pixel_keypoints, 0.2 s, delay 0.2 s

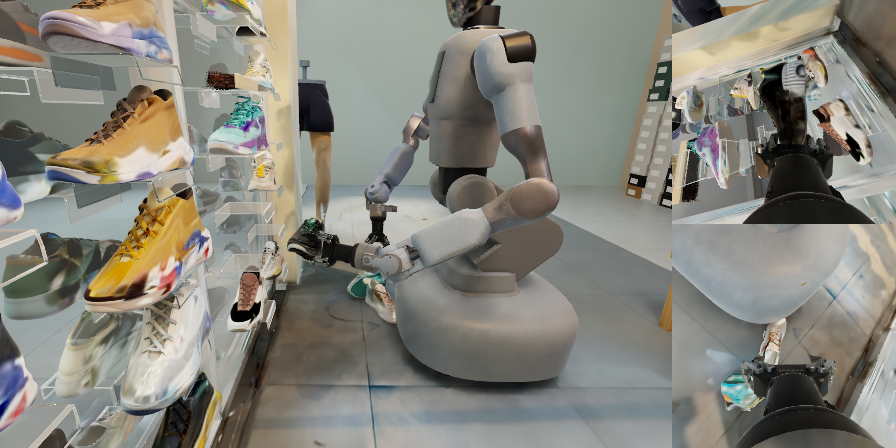R 176 158 1526, -4 100 -4, -72 -6 -69, 103. L -105 61 1051, -90 -14 42, -14 99 3, 54. Camera 831, 0 -95 -30

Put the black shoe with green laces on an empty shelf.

R545539527557578520533581532 L502555466461556451461539445
